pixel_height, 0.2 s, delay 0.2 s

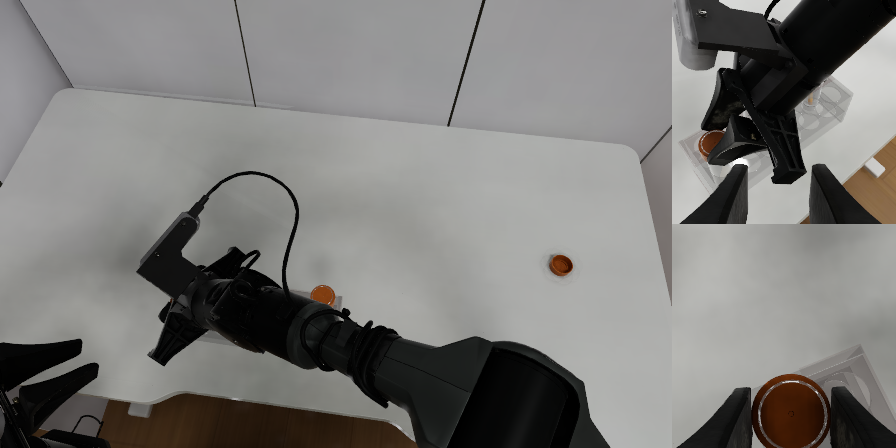R -208 618 234, -55 77 32, 51 0 86, 34. L -254 476 116, 65 51 56, 66 -2 -75, 26. Camera 749, 0 87 50, 100 0 0

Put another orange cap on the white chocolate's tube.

R182298132500501501494 L077362273500500500501
